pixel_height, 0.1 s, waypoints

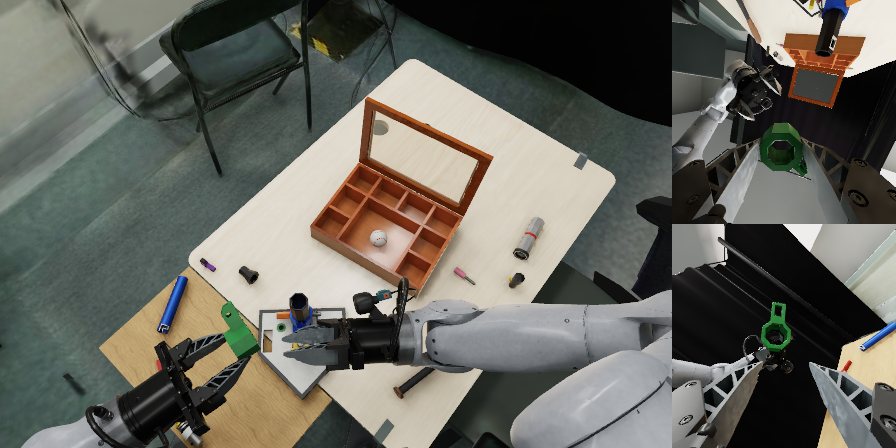R -65 677 163, -99 -12 -9, -15 80 58, 53. L -138 645 156, 82 -4 58, -55 23 80, 44. Camera 902, 0 88 47, 100 0 0

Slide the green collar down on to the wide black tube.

R296343207505501491499 L240339259494496502456
